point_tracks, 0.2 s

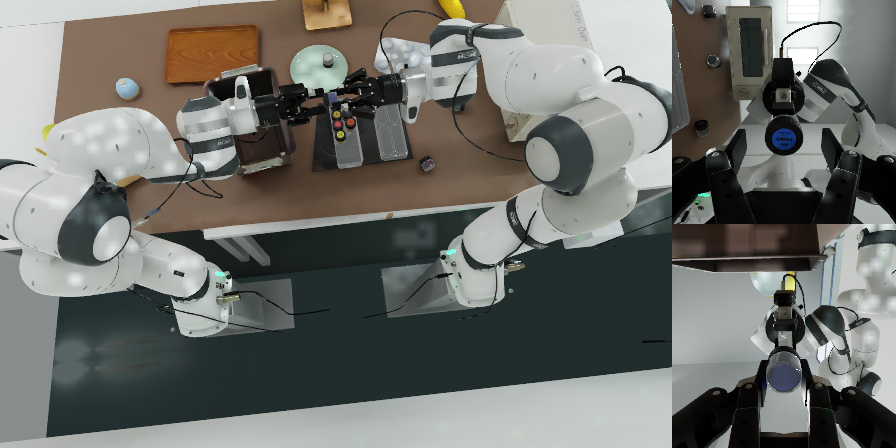R -1 -310 969, -98 18 -3, 18 94 -29, 33. L -32 -303 967, 98 -18 3, -2 -28 -96, 70. Camera 1086, -1 -28 -96
0: (382.8, 91.0, 0.973)
1: (333.5, 89.9, 0.976)
2: (337.3, 108.2, 0.961)
10: (275.0, 109.9, 0.963)
11: (321.9, 90.4, 0.923)
12: (323.8, 111.5, 1.010)

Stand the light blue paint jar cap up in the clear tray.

0: (383.2, 91.3, 0.971)
1: (335.1, 96.0, 0.970)
2: (336.5, 102.8, 0.964)
10: (274.9, 109.7, 0.962)
11: (321.9, 90.2, 0.923)
12: (323.7, 111.5, 1.010)
